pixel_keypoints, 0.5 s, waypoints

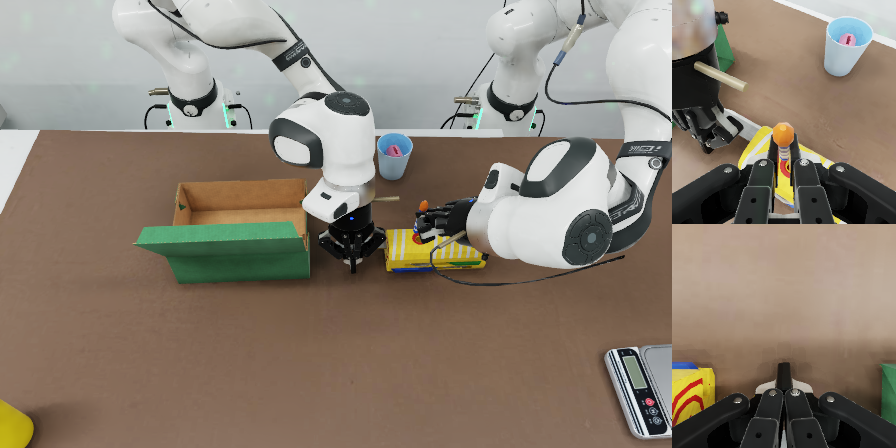R 33 81 1019, 5 78 62, -100 7 0, 0. L 157 -14 927, -41 -9 91, 84 -43 34, 11. Camera 896, 0 -59 -81

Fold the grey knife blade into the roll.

R515489501521562501514563501 L633496504597486504587494508
